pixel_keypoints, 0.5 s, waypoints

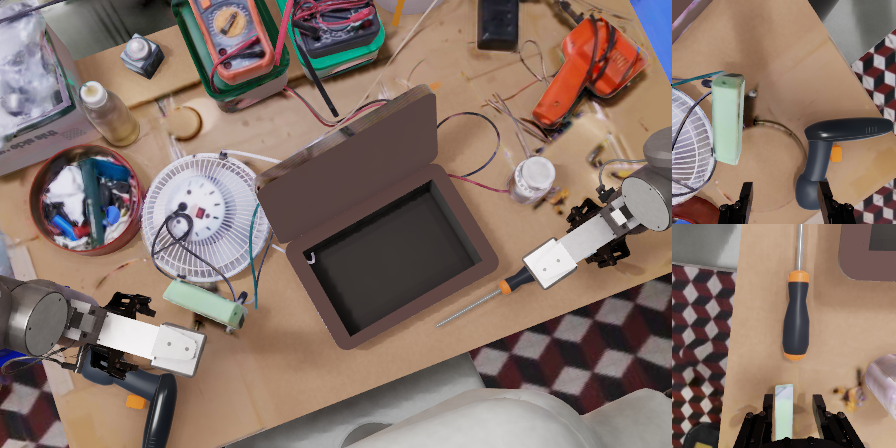R 337 25 1056, -4 27 96, -51 -84 21, 36. L -242 140 949, 19 27 94, -26 94 -22, 60. Camera 1097, 0 -20 -98

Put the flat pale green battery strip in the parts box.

R814481509793537511767481509 L258707552264771543297682550
